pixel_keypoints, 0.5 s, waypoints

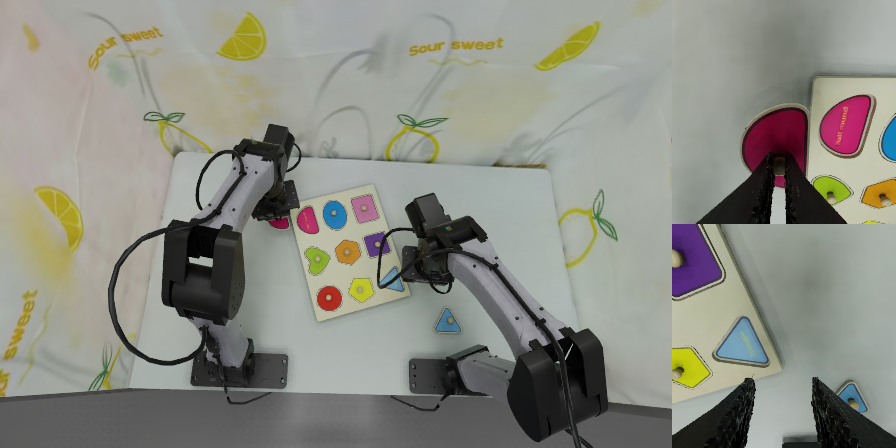R 178 109 855, -4 35 94, 99 11 0, 41. L -133 -21 907, -2 38 93, 97 -23 11, 10. Camera 910, 2 -36 -93

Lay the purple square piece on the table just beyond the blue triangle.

R565503526540529523570531523 L410457483424490485415493487
